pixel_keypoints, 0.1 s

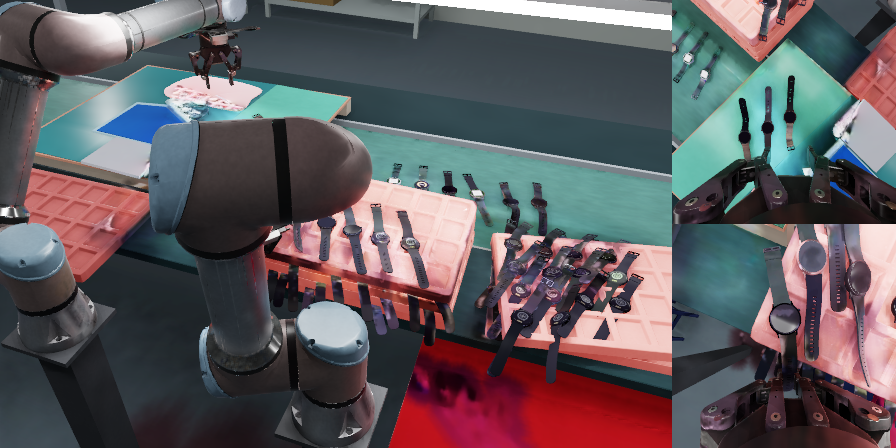R -178 82 1256, -1 79 61, 100 -3 5, 19. L -326 -393 1634, 0 79 61, -93 23 -30, 60. Camera 940, 0 -79 -61

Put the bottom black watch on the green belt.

R412472486412541486422541485 L379228500369294499399288501
